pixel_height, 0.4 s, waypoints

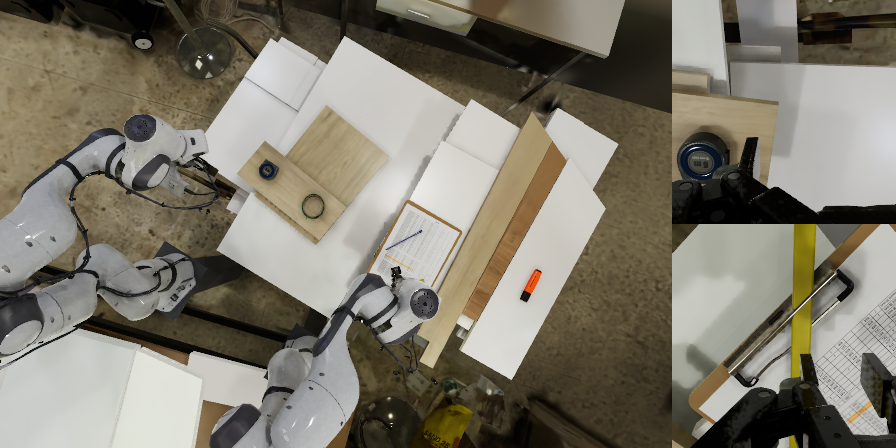R 201 1097 -134, 0 100 0, -28 0 96, 34. L -429 1067 254, 0 100 -1, -86 0 51, 88. Camera 1309, 0 100 6, 100 0 0

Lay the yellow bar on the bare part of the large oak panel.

R400288212499502499499 L200165246500500500500
